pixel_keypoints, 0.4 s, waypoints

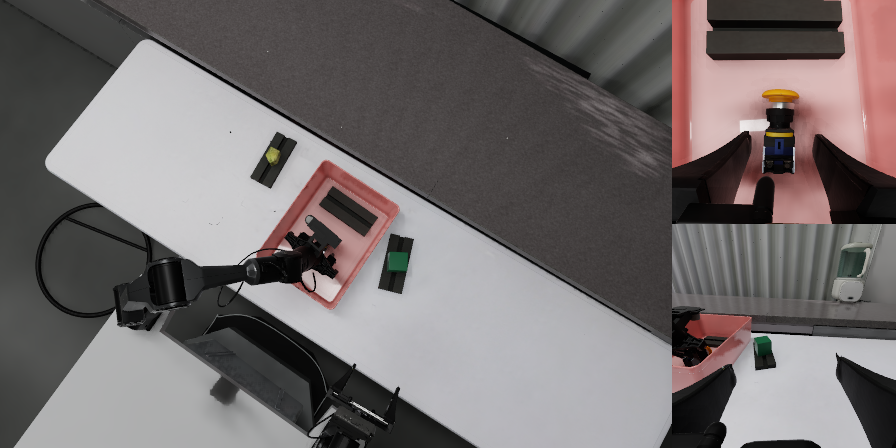R 85 347 1082, 48 -83 27, 87 45 -19, 100. L -40 65 1276, 29 -15 95, 76 64 -13, 61. Camera 1303, 0 -19 -98

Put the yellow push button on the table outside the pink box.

L469551507495550507474523506
